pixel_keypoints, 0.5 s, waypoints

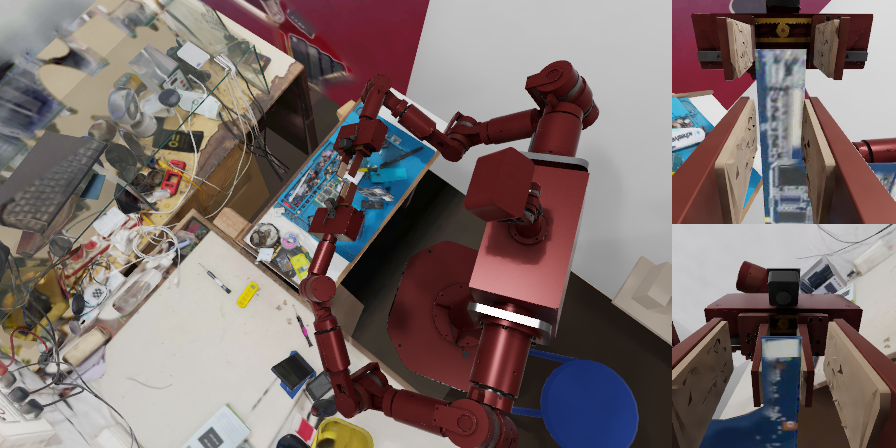R 28 -135 1228, -34 90 -28, -67 -2 75, 36. L 35 -94 1238, 34 -90 28, 67 2 -75, 18. Camera 1438, 0 -30 -96

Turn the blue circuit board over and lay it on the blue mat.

R525371496516429499503431494 L497508500516446505510447495
